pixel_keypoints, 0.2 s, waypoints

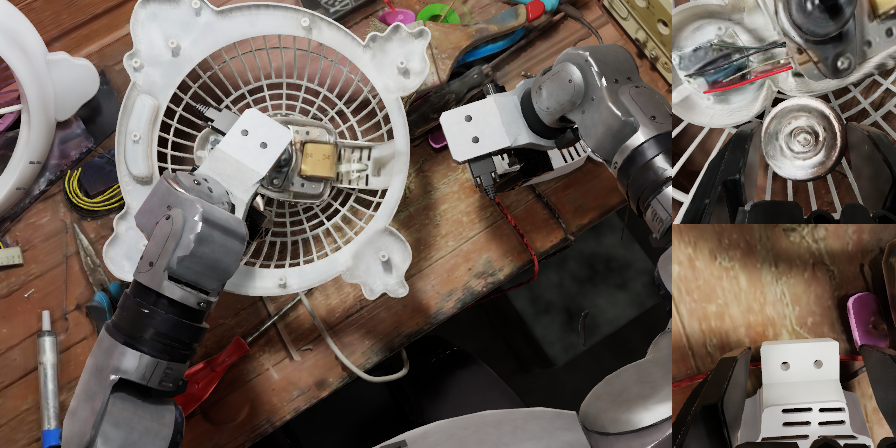R 139 -66 800, -37 28 89, -30 -94 17, 59. L -89 -15 766, 18 -4 98, 81 58 -12, 45. Camera 782, 0 -23 -97

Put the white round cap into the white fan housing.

R710330501652456501626352500 L365481501428498502389454499
